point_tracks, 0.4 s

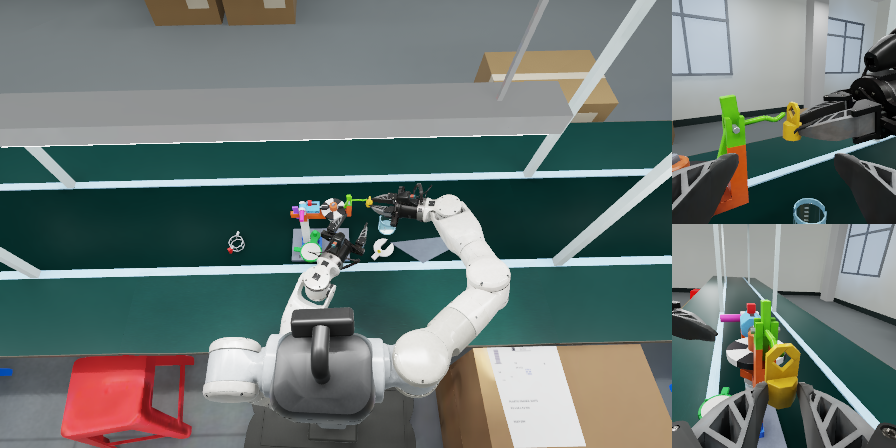R 123 -66 1299, -94 -13 32, 26 -87 42, 22. L 61 -5 1254, 48 -73 48, 87 41 -26, 70. Camera 1395, -1 -50 -86
0: (408.0, 208.7, 1.260)
1: (371.1, 209.8, 1.290)
2: (373.9, 199.3, 1.307)
10: (336.9, 250.4, 1.196)
11: (367.1, 228.2, 1.243)
12: (342.6, 216.8, 1.266)

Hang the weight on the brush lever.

0: (406.0, 208.4, 1.261)
1: (369.9, 207.0, 1.295)
2: (371.2, 202.0, 1.303)
10: (336.9, 250.5, 1.196)
11: (367.1, 228.2, 1.243)
12: (342.5, 216.8, 1.266)
